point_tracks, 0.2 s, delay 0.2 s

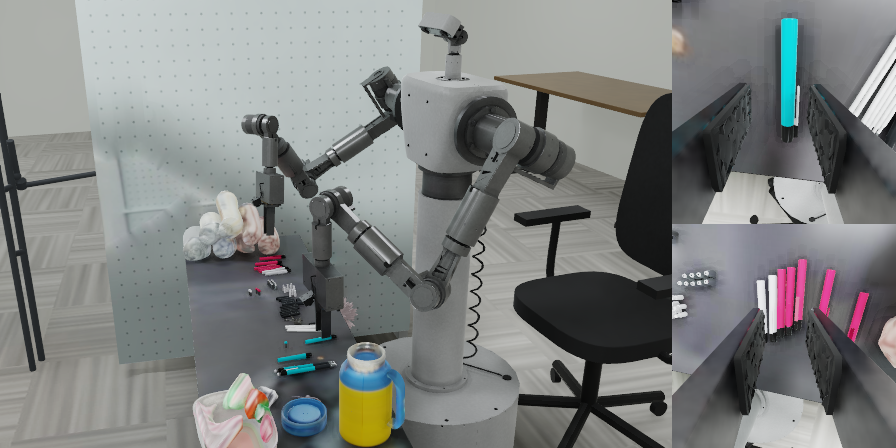R -202 19 2109, -3 99 16, -35 -16 93, 23. L -32 258 1716, 1 94 34, -36 -32 88, 31. Camera 866, 0 -94 -34
0: (269.4, 190.7, 2.090)
1: (270.8, 231.5, 2.089)
2: (267.1, 229.1, 2.129)
10: (322.5, 284.5, 1.674)
11: (319.5, 324.4, 1.738)
12: (326.7, 333.8, 1.693)

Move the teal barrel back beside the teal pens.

0: (269.4, 190.7, 2.090)
1: (270.8, 231.4, 2.089)
2: (267.2, 229.2, 2.128)
10: (326.2, 288.3, 1.687)
11: (323.8, 328.6, 1.747)
12: (330.0, 336.4, 1.709)
